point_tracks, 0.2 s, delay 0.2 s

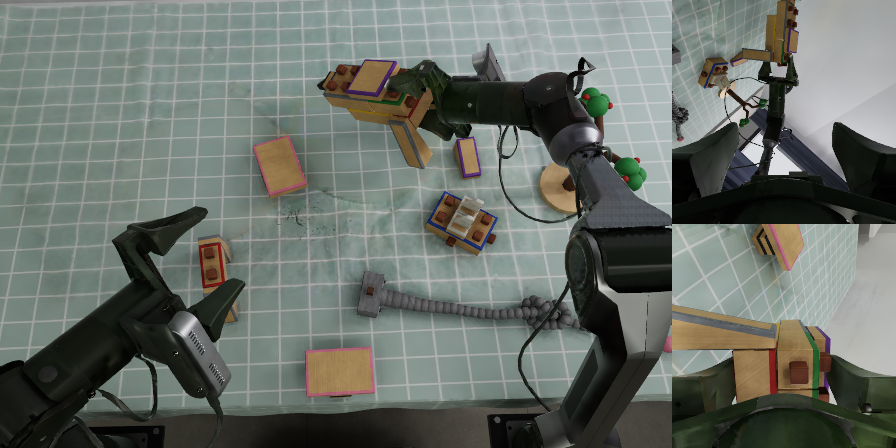R 105 -185 841, -74 -17 65, -51 -48 -71, 74. L -127 31 586, 61 -56 56, -31 -82 -48, 87. Camera 856, 0 -38 -93
0: (479.0, 102.5, 0.763)
1: (419.3, 119.6, 0.875)
2: (392.5, 79.4, 0.808)
10: (119.3, 330.4, 0.518)
11: (192.3, 211.3, 0.560)
12: (235.0, 293.2, 0.611)

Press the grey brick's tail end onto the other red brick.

0: (472.9, 113.8, 0.695)
1: (400.2, 118.1, 0.788)
2: (381.6, 102.4, 0.746)
10: (145.1, 355.8, 0.532)
11: (228.5, 243.2, 0.553)
12: (265.5, 321.4, 0.610)
